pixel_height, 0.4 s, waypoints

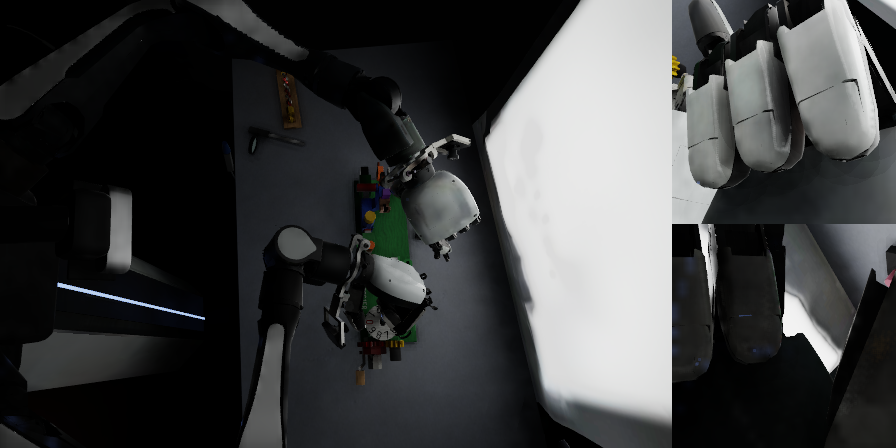R 83 693 33, 5 97 -25, -100 5 -1, 58, tips 31 114 71, 34 30 78, 22 72 5, 35 72 -11, 50 70 -24. L 163 633 204, -19 97 -14, 51 -2 -86, 92, tips 28 -133 75, 33 -12 79, 19 -71 12, 34 -70 -2, 41 -78 -26. Camera 866, 0 96 29, 100 0 0

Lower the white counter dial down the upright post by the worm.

R384322172500496500457t500500500i500500500 L431219233499499500501t500500500i500500500
